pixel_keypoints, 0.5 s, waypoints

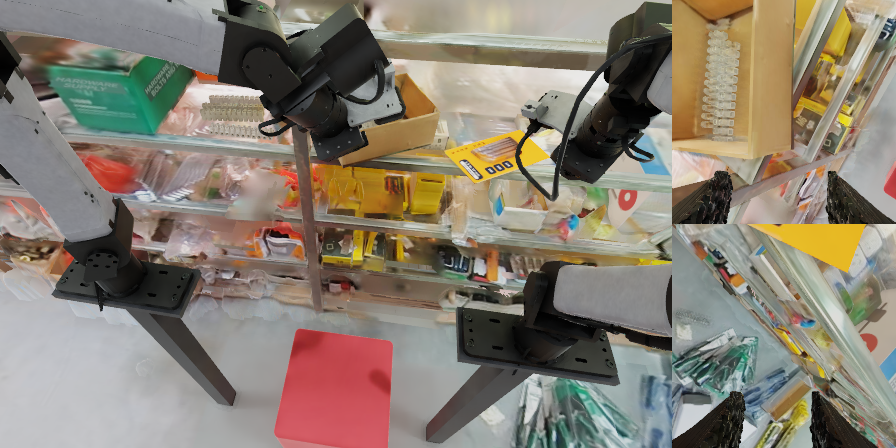R 366 -90 578, 24 24 94, 67 -74 2, 35. L 20 -141 585, 34 1 94, 31 94 -13, 48. Camera 1243, 0 -62 -78

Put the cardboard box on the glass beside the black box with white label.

done
